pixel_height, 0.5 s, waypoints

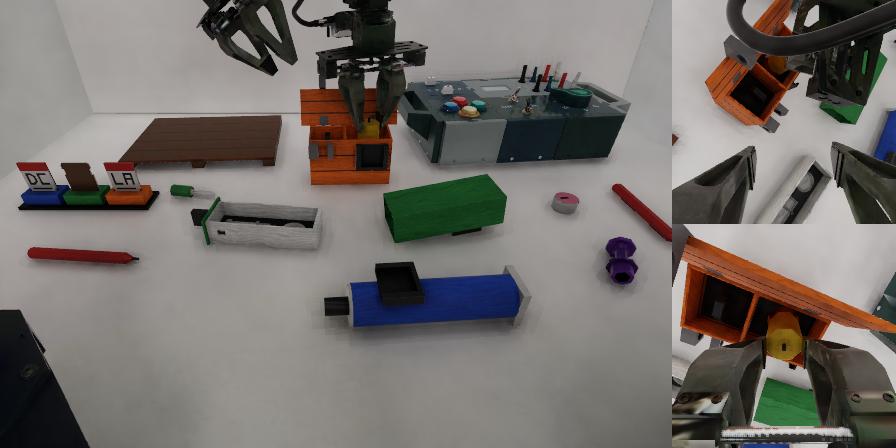R 48 231 565, 1 100 -1, 92 0 39, 30. L -77 136 542, 61 79 -1, 56 -44 -71, 49. Camera 324, -1 60 80, 100 1 0

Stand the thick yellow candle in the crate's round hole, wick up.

R369127086500500500488 L278061188500500500501
